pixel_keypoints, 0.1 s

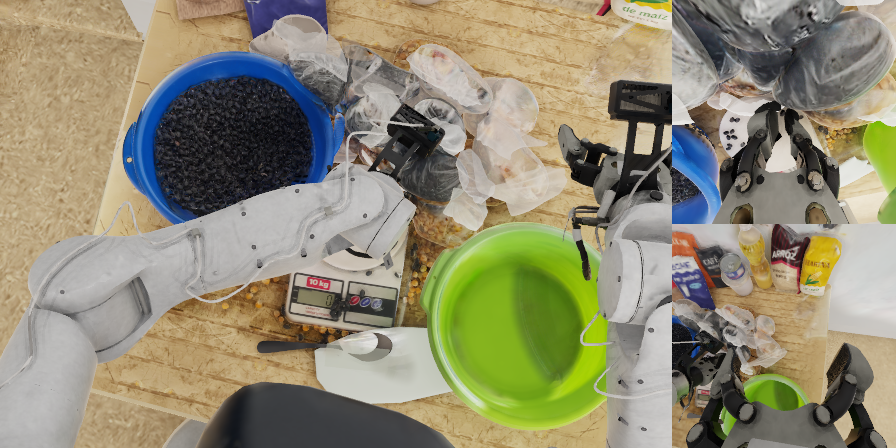R 316 -103 1012, 7 -66 75, 100 9 -2, 120. L 77 -38 1259, 19 -10 98, 82 56 -11, 5. Camera 1277, 0 -19 -98

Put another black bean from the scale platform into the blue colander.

L542469500560466500548454500
